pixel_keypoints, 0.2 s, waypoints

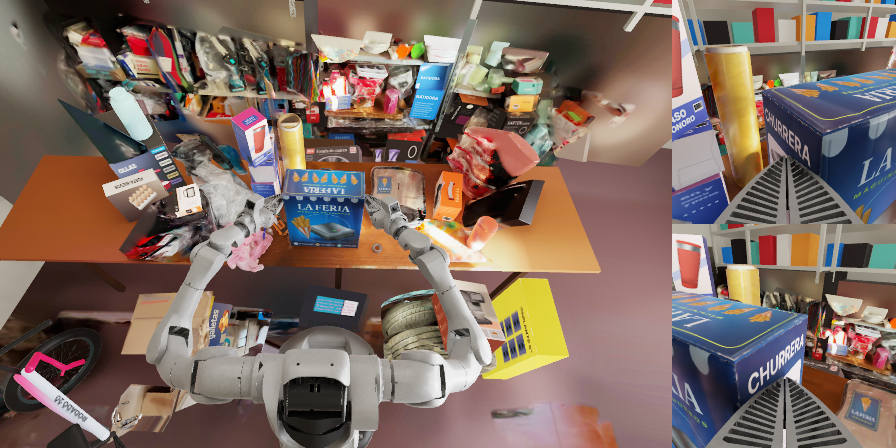R 117 -100 1347, -43 -53 73, 89 -39 24, 0. L -206 -103 1341, 45 -50 74, 87 44 -23, 0. Camera 1400, 2 -52 -85

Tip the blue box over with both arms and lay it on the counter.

R548481500527460498532457498 L433486493454464492449462492
